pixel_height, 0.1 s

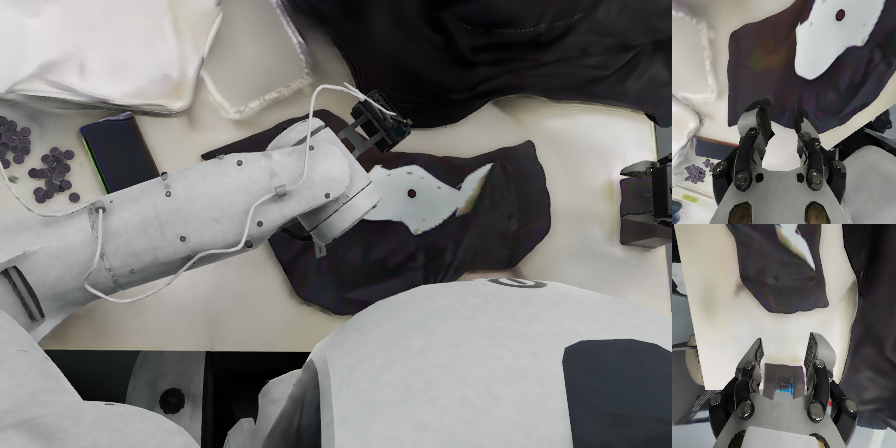R 647 707 196, -47 88 7, -3 -9 100, 59. L 187 740 190, 27 94 23, 66 0 -75, 28. Camera 858, 26 95 18, 96 -26 0

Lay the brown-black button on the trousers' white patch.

R627196151500500500501 L309183126501499500501
